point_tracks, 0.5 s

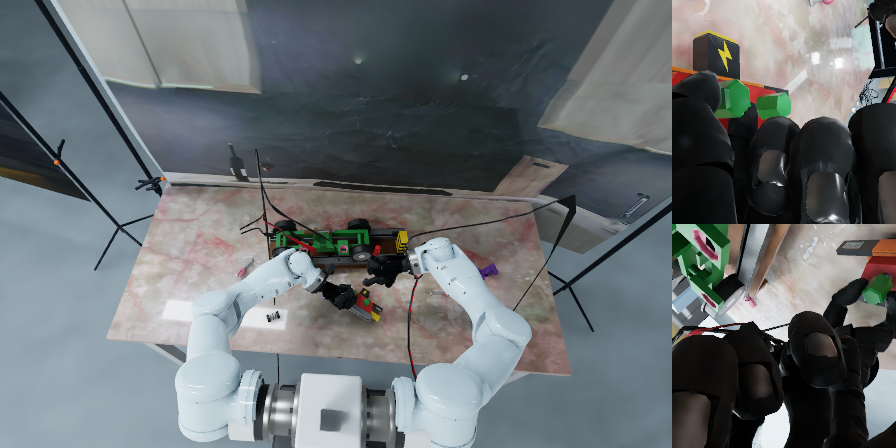R 122 192 1230, -31 52 79, 95 16 27, 28, tips -32 -123 201, -7 -160 190, -6 -127 125, 12 -123 117, 18 -112 91. L 61 247 1288, 56 7 83, 55 71 -43, 16, tips -2 133 207, 10 147 195, 4 121 123, 13 120 110, 29 119 94. Camera 1274, 0 -54 -84
0: (387.4, 265.6, 1.134)
1: (365.5, 280.2, 1.223)
2: (378.8, 281.9, 1.236)
3: (-0.032, -0.123, 0.201)
4: (-0.007, -0.160, 0.190)
5: (-0.006, -0.127, 0.125)
6: (0.012, -0.123, 0.117)
7: (0.018, -0.112, 0.091)
10: (334.2, 297.5, 1.189)
11: (356.3, 298.3, 1.281)
12: (350.4, 290.1, 1.296)
13: (-0.002, 0.133, 0.207)
14: (0.010, 0.147, 0.195)
15: (0.004, 0.121, 0.123)
16: (0.013, 0.120, 0.110)
17: (0.029, 0.119, 0.094)

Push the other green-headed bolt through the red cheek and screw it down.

0: (387.3, 265.7, 1.134)
1: (365.5, 280.2, 1.223)
2: (378.6, 281.9, 1.236)
3: (-0.031, -0.123, 0.201)
5: (-0.007, -0.127, 0.124)
10: (334.1, 297.0, 1.193)
11: (355.0, 296.6, 1.287)
12: (351.9, 292.0, 1.296)
14: (0.010, 0.148, 0.195)
17: (0.028, 0.119, 0.094)
